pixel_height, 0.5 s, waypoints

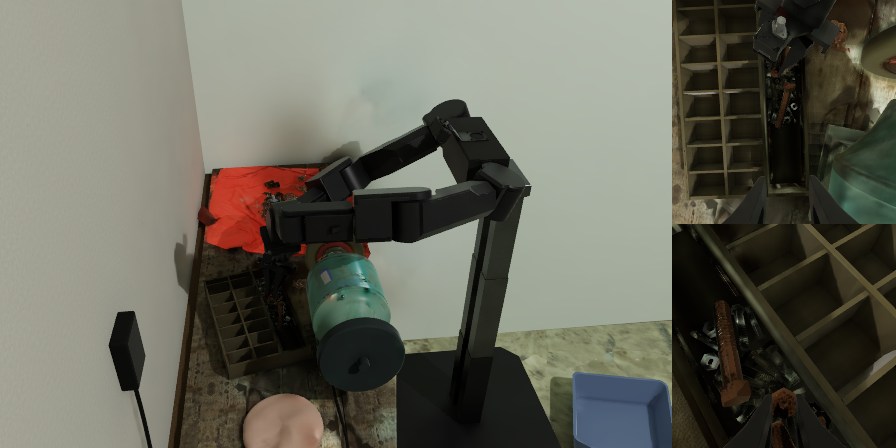R -177 1125 1305, -18 71 -68, -97 0 26, 13. L -132 915 1205, -12 93 35, 95 0 32, 24. Camera 1177, 0 56 83, 100 0 0

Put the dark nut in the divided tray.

R272294051500500500511 L282255262500500500501
